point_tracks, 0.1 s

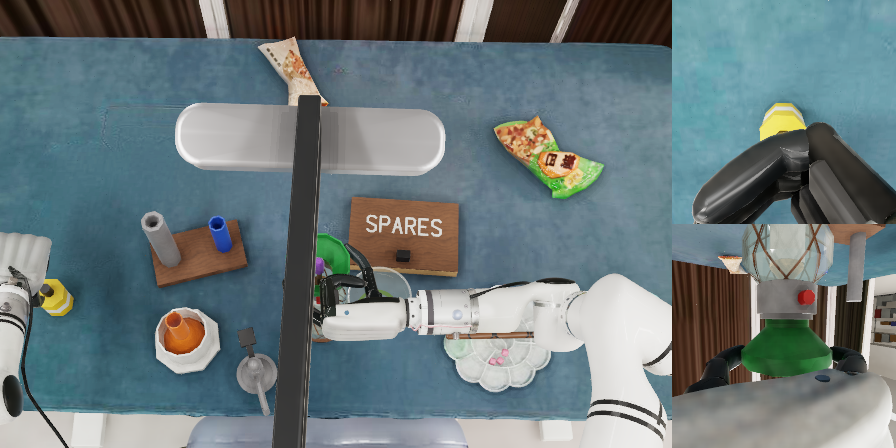R -21 55 1041, -49 -65 58, -86 47 -20, 85, tips -2 81 136, -11 156 146, -18 70 92, -34 75 80, -51 77 69. L -452 92 1187, 0 41 91, -1 -91 41, 37, tips -1 95 122, 17 128 147, 20 69 88, 37 74 78, 53 77 69. Camera 1209, 0 -42 -91
0: (366.2, 330.7, 0.971)
1: (354.2, 246.6, 1.051)
2: (286.2, 283.9, 1.030)
3: (-0.002, 0.081, 0.136)
4: (-0.011, 0.156, 0.146)
5: (-0.018, 0.070, 0.092)
6: (-0.034, 0.075, 0.080)
7: (-0.051, 0.077, 0.069)
10: (11.5, 254.4, 1.078)
11: (43.8, 266.6, 1.199)
12: (38.3, 301.8, 1.175)
13: (-0.001, 0.095, 0.122)
14: (0.017, 0.128, 0.147)
15: (0.020, 0.069, 0.088)
16: (0.037, 0.074, 0.078)
17: (0.053, 0.077, 0.069)

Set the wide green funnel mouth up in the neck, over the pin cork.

0: (367.2, 332.8, 0.977)
1: (349.8, 251.8, 1.056)
2: (292.7, 283.4, 1.037)
10: (11.2, 254.6, 1.078)
11: (43.5, 267.3, 1.199)
12: (38.2, 301.3, 1.176)
